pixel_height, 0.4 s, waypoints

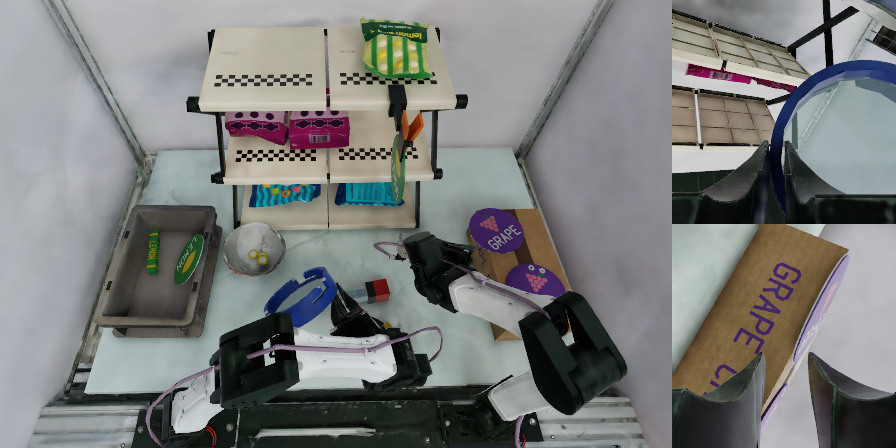R 309 817 475, 47 51 72, 13 -85 51, 32. L 13 757 350, -29 26 92, -84 39 -38, 9. Camera 925, 1 83 56, 100 -1 0

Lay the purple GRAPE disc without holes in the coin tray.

R465247117533519492499 L338292168500501500491
